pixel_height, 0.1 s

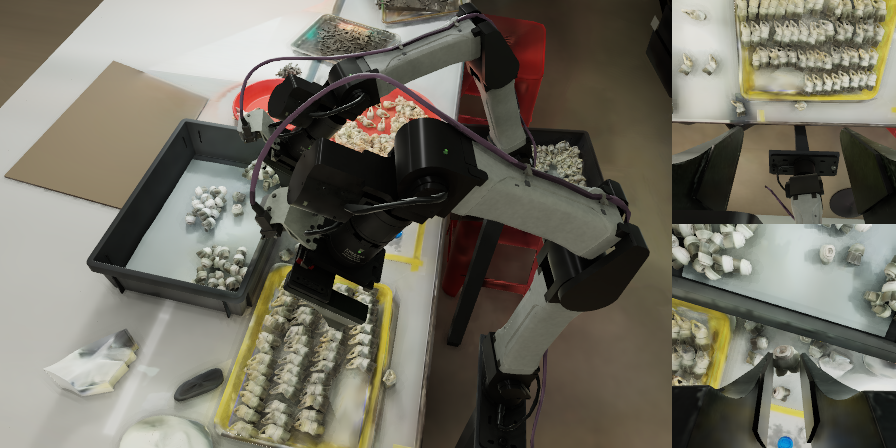R -104 744 713, -63 77 -2, -3 0 100, 23. L -1 587 375, -46 88 9, 20 1 98, 87. Camera 908, -1 77 64, 100 1 0

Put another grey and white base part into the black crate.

R247181151501524509489 L340290321
